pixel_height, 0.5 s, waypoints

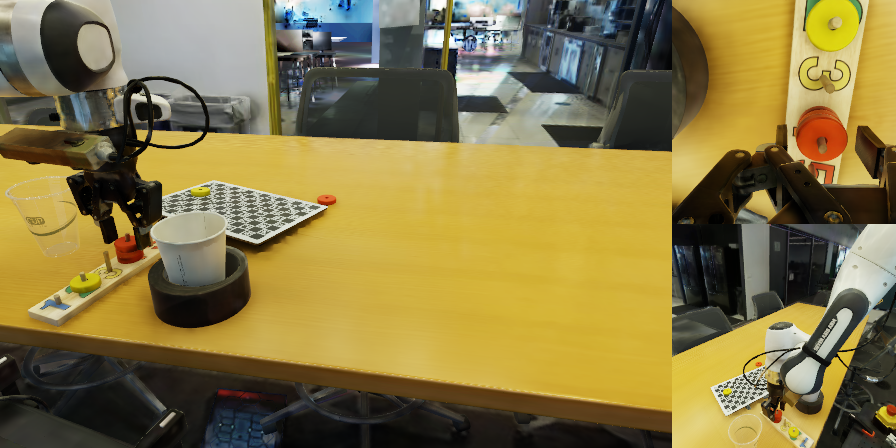R -309 306 582, -1 100 0, -95 -1 31, 51. Camera 349, 0 44 90, 100 1 0

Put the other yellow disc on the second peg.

R137203090498500500508
